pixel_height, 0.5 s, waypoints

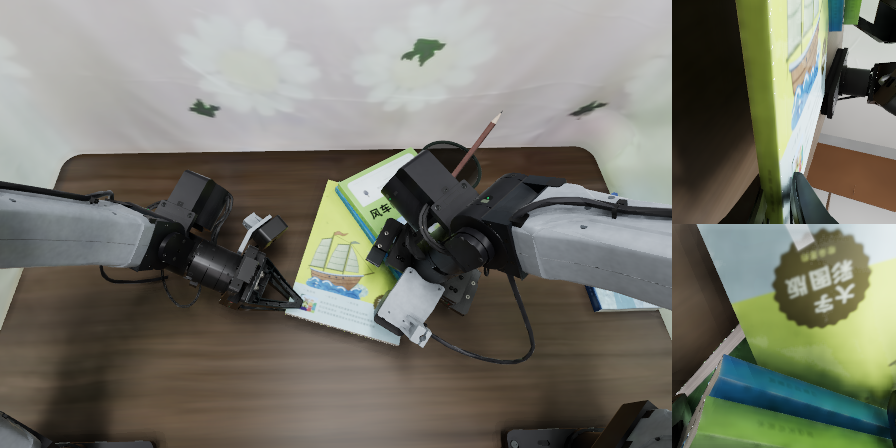R 112 526 186, -14 98 14, -87 -19 46, 98. L -59 521 145, 87 38 -30, 38 -92 -8, 13. Camera 566, 1 89 46, 100 -1 0

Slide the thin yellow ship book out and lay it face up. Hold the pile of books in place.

R407272047501500500500 L291302043496499500487
